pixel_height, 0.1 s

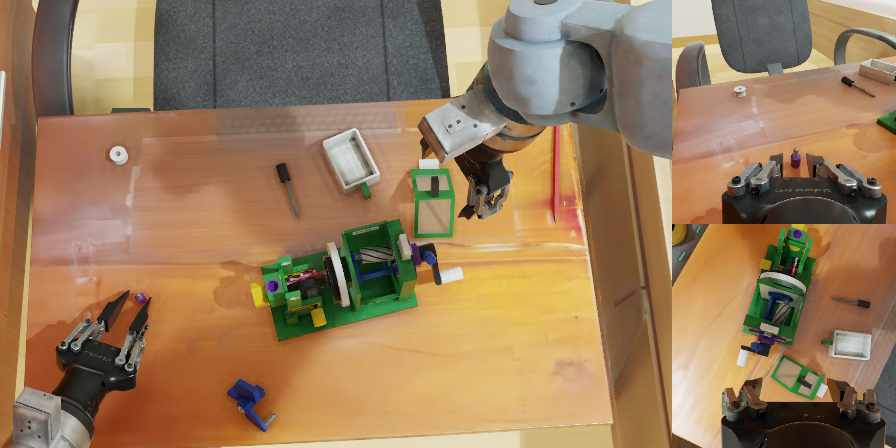R 115 943 350, -17 99 1, -50 -9 86, 72. L -234 1079 256, 26 50 82, 95 0 -31, 26. Camera 1099, 0 95 31, 100 0 0

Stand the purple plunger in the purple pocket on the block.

R444185156500500500499 L137302017499501500501
